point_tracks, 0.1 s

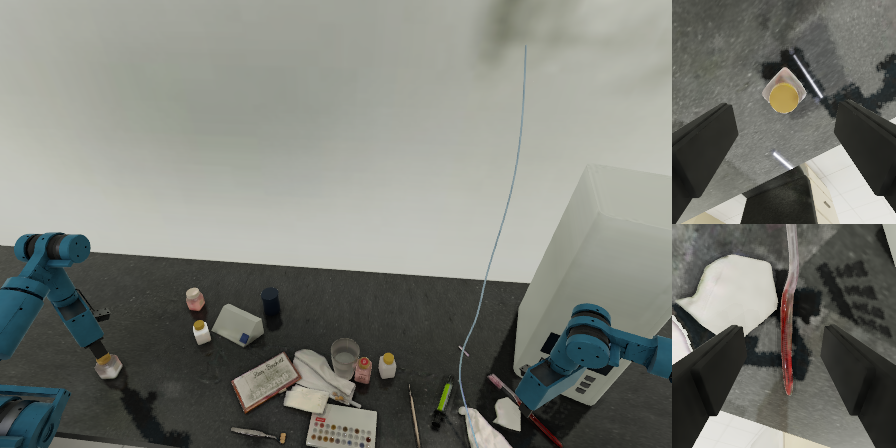R 458 418 741, 0 83 55, 91 -23 35, 50. L -590 294 782, -1 83 55, 77 36 -53, 64. Base. Camera 802, 1 -83 -55
0: (553.6, 374.9, 0.674)
1: (523.4, 411.2, 0.728)
2: (544.2, 398.1, 0.753)
10: (73.2, 310.5, 0.716)
11: (101.3, 354.0, 0.760)
12: (88.6, 334.7, 0.805)
base: (0.000, 0.000, 0.000)

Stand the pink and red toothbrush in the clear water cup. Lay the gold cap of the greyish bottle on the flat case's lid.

0: (553.6, 374.9, 0.674)
1: (523.6, 411.1, 0.728)
2: (544.0, 398.2, 0.753)
10: (73.1, 310.5, 0.716)
11: (101.2, 353.9, 0.760)
12: (88.7, 334.8, 0.804)
